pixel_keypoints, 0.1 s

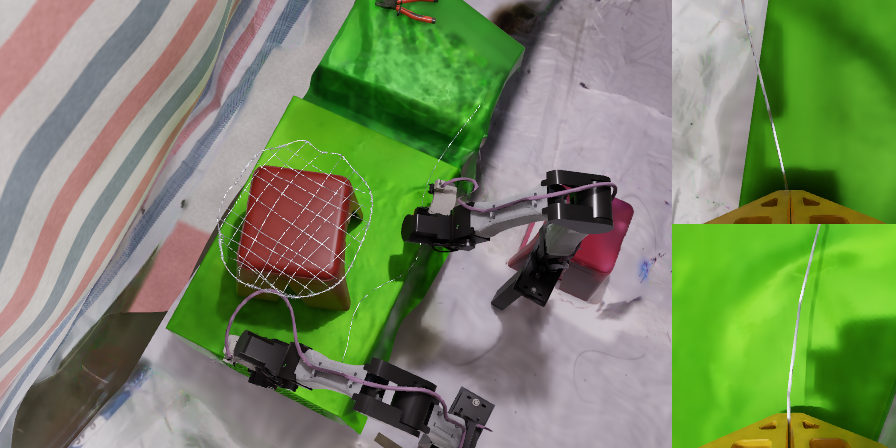R 196 -16 1634, -25 -23 94, 93 20 30, 0. L -173 305 1550, -42 18 89, 29 -90 32, 0. Camera 1583, 0 -30 -95

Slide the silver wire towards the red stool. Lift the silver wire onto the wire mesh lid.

R605502503585476502590478501 L438701503418692501416701503
